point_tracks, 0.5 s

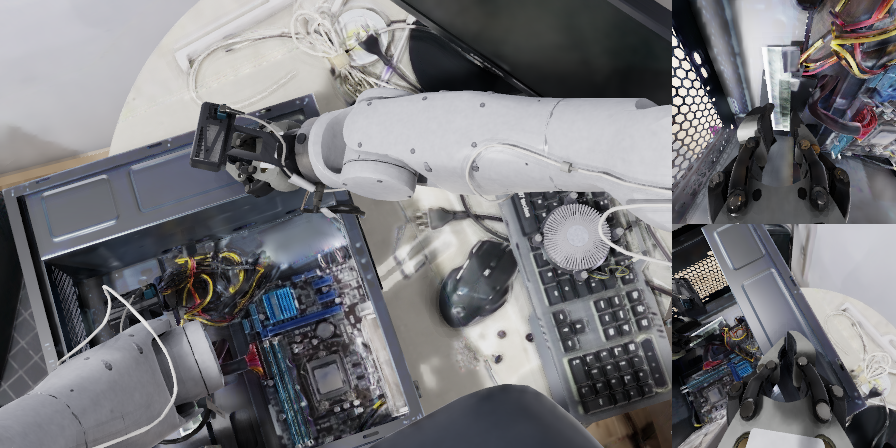R -128 -74 1115, -73 3 68, 17 -96 22, 0. L -200 204 1191, -12 22 97, 91 -36 20, 18. Camera 1277, 0 -22 -97
0: (300.1, 154.1, 1.033)
1: (227.4, 170.2, 1.113)
2: (230.6, 154.4, 1.117)
10: (174.6, 378.6, 1.075)
11: (192.9, 378.3, 1.194)
12: (164.6, 390.2, 1.187)

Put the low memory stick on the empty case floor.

0: (299.8, 153.9, 1.033)
1: (227.2, 170.2, 1.113)
2: (230.4, 154.4, 1.117)
10: (223.3, 380.8, 1.027)
11: (243.0, 378.4, 1.147)
12: (213.0, 389.2, 1.142)
